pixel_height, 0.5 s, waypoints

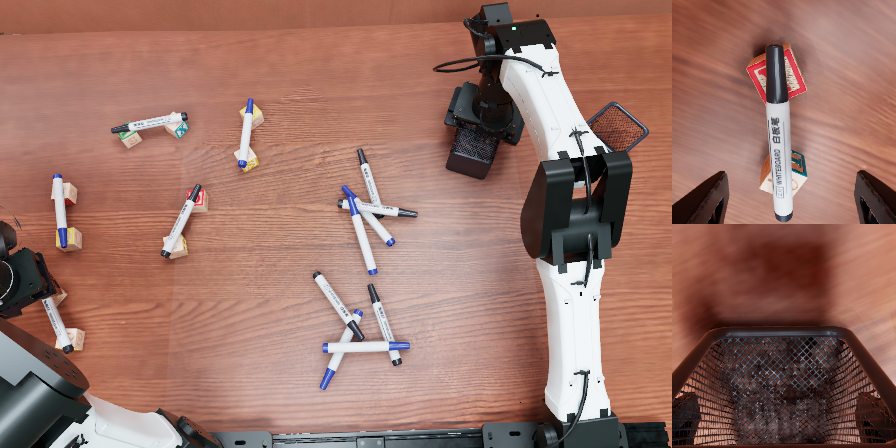R 218 852 479, 0 100 2, 94 1 -35, 74. L -465 798 184, 2 100 1, 88 -2 48, 58. Camera 896, -3 94 35, 100 3 0

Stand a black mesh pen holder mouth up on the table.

R487117098564501479496 L035301093498498501499
